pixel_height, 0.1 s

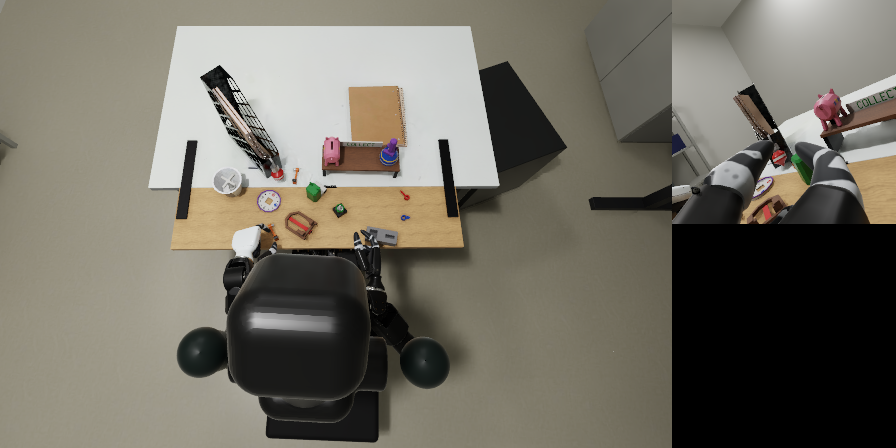R 79 959 305, -46 -20 87, 73 48 49, 15, tips 6 55 210, 13 87 202, -3 55 138, -25 64 135, -47 75 136. L -198 1068 320, 60 71 37, -45 -9 89, 35, tips 7 47 189, 16 135 185, 25 88 133, 47 96 126, 69 107 120. Camera 1120, 1 95 32, 100 -1 0

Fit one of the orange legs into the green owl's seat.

R359231161500500500508t500500500i500499500 L272238050499500499499
